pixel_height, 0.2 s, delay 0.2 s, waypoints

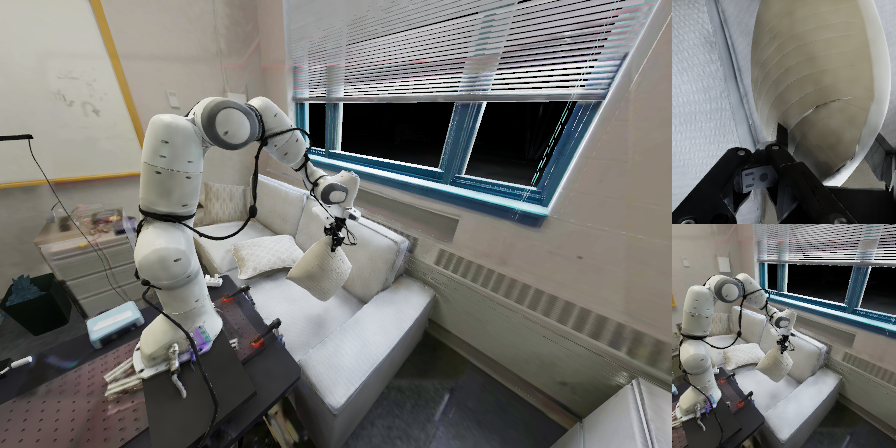R -6 514 818, -21 98 0, -48 -10 87, 56. Camera 996, 2 44 90, 100 -4 0

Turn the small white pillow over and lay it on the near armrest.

R334252491522563510460
